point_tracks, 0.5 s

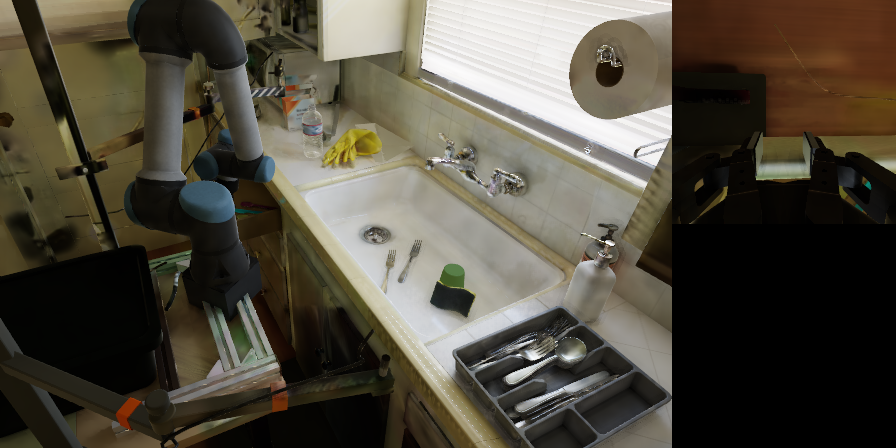R -378 -30 1500, -21 81 55, -45 -58 68, 36. Camera 942, 0 -81 -58
0: (227.0, 184.8, 1.434)
1: (226.8, 219.9, 1.481)
2: (222.0, 210.5, 1.519)

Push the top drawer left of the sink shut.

0: (234.9, 181.7, 1.444)
1: (239.3, 216.1, 1.497)
2: (234.4, 207.1, 1.535)
